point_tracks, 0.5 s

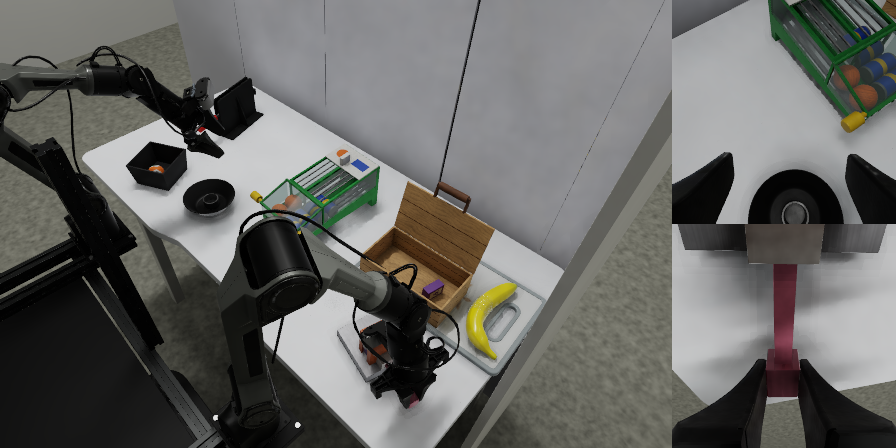R 130 301 813, 10 81 58, 88 -34 33, 20. L -271 -192 1069, 63 47 62, 14 72 -68, 80. Camera 836, 0 -69 -73
0: (410.0, 351.7, 0.743)
1: (400.8, 401.1, 0.806)
2: (419.6, 390.6, 0.819)
10: (174.0, 108.3, 0.995)
11: (217.4, 153.9, 1.035)
12: (218.8, 128.3, 1.103)

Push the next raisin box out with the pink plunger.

0: (405.8, 345.4, 0.749)
1: (398.8, 394.1, 0.813)
2: (414.4, 385.5, 0.824)
10: (174.0, 108.3, 0.995)
11: (217.4, 154.0, 1.034)
12: (218.9, 128.3, 1.103)
